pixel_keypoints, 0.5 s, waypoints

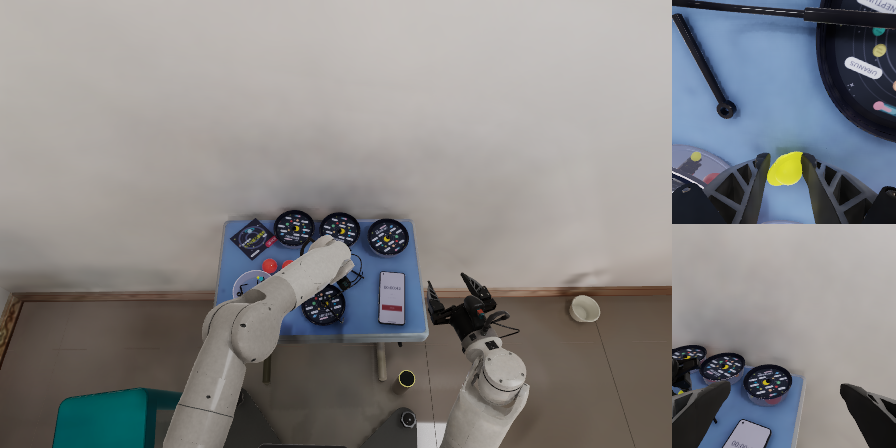R 260 139 1024, -25 -68 69, 97 -22 14, 82. L -27 122 1279, -7 18 98, -79 59 -16, 23. Camera 1197, 2 -50 -87

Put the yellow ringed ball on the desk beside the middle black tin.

L494556505484571504500553506
